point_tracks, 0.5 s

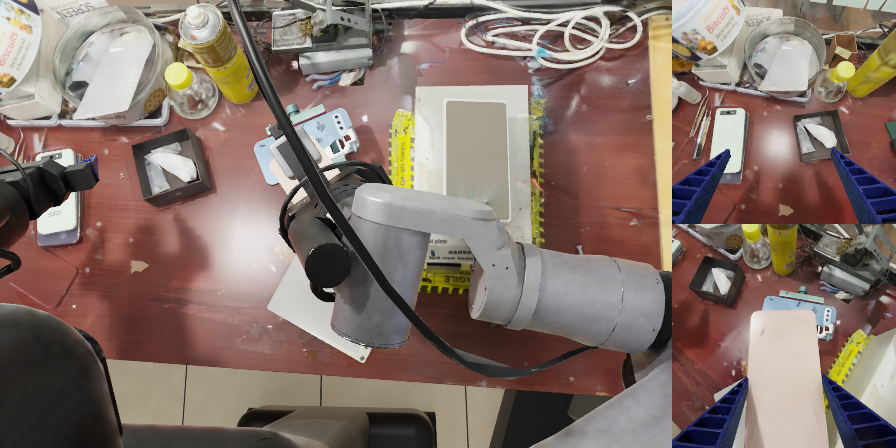R -19 -40 710, -25 -29 92, 82 -58 4, 74. L -384 -81 760, 1 -47 88, 98 -16 -9, 103. Camera 883, -13 -23 -97
0: (346.2, 218.9, 0.599)
1: (291.3, 213.6, 0.708)
2: (351.4, 171.5, 0.712)
10: (11.2, 202.8, 0.654)
11: (99.0, 157.3, 0.755)
12: (15.6, 172.4, 0.766)

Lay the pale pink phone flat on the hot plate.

0: (351.1, 211.9, 0.592)
1: (308.6, 196.4, 0.702)
2: (343.5, 172.7, 0.703)
10: (11.2, 202.8, 0.654)
11: (99.1, 157.2, 0.754)
12: (15.5, 172.4, 0.766)
